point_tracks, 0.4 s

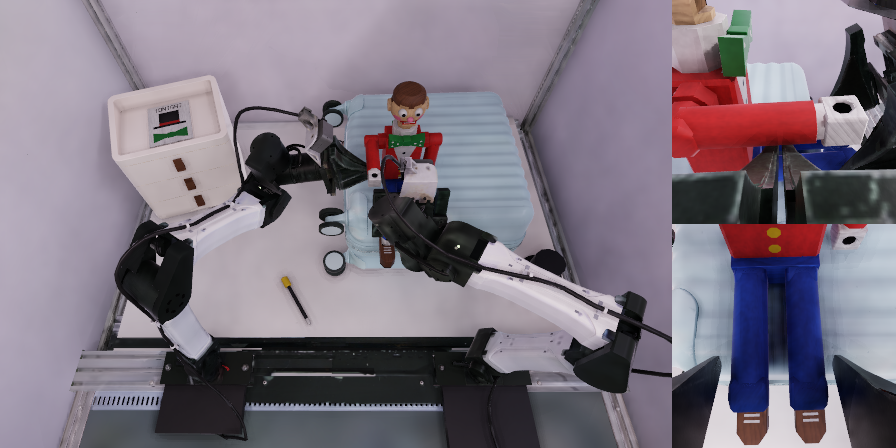R 137 -22 819, 3 -54 84, 100 -1 -4, 84. L 71 -103 797, 98 -10 -17, -1 85 -53, 0. Camera 971, -4 -52 -85
0: (411.8, 248.6, 0.718)
1: (378.2, 213.4, 0.821)
2: (430.4, 212.8, 0.817)
10: (312.7, 178.4, 0.817)
11: (372.6, 175.0, 0.791)
12: (372.2, 167.0, 0.802)

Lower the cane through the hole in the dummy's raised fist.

0: (414.6, 258.3, 0.696)
1: (379.6, 221.1, 0.799)
2: (433.8, 220.5, 0.795)
10: (297.7, 180.8, 0.823)
11: (356.7, 177.5, 0.798)
12: (356.4, 169.5, 0.809)
